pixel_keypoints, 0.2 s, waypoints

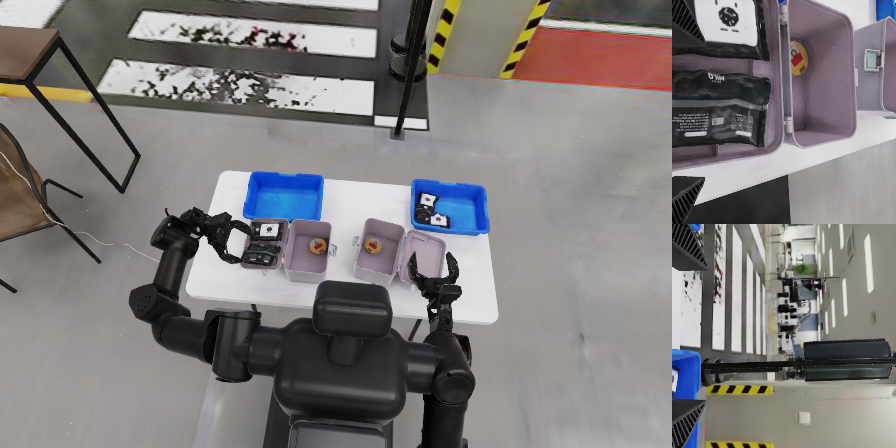R 302 77 1160, -1 -88 47, 100 3 6, 104. L -307 94 1315, 69 44 58, -16 86 -48, 104. Camera 1343, 2 -49 -87

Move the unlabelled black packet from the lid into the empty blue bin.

L394520514417566513427520511
